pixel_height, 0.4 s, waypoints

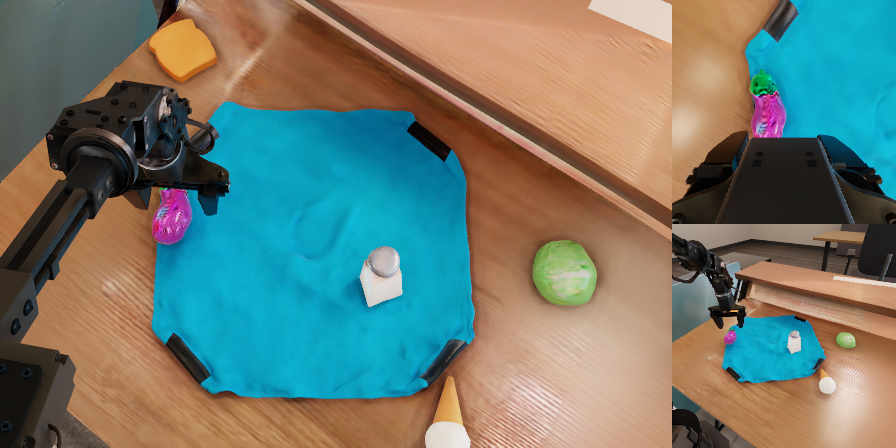R -141 676 302, 0 100 1, 100 0 -9, 54. Camera 754, 0 93 38, 100 0 0

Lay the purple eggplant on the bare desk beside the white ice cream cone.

R170221024499497499501
